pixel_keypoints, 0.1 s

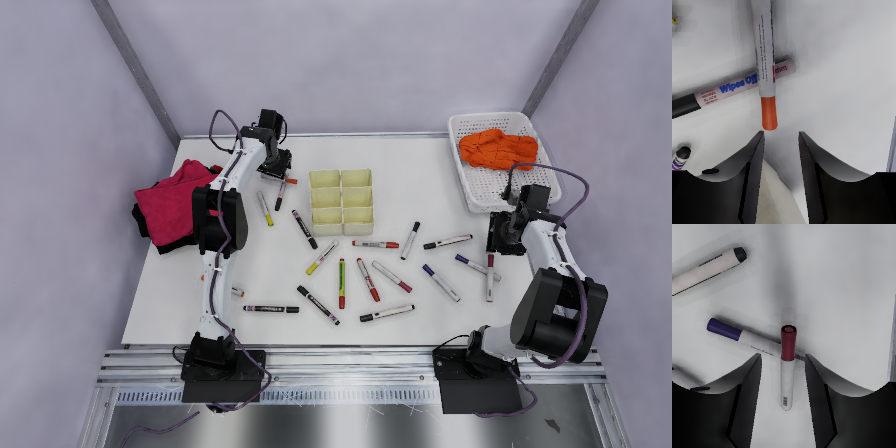R 423 66 979, 8 11 99, 99 13 -9, 34. L -156 -161 1125, -6 11 99, 30 -95 12, 28. Camera 970, -2 -51 -86

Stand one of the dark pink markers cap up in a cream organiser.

R674540527645540525669545523 L446412523451418520447436521
